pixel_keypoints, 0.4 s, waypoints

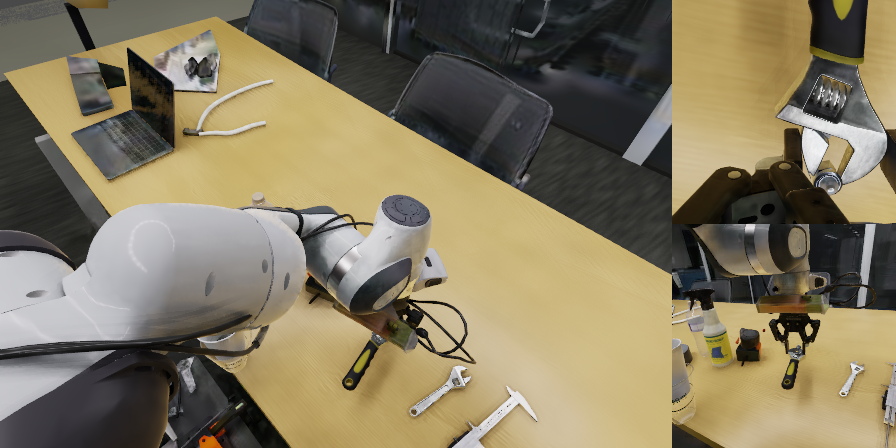R 96 204 820, -1 66 75, -83 -43 37, 42. Camera 805, 0 -67 -75

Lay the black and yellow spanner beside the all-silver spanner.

R590604506584656512577645498
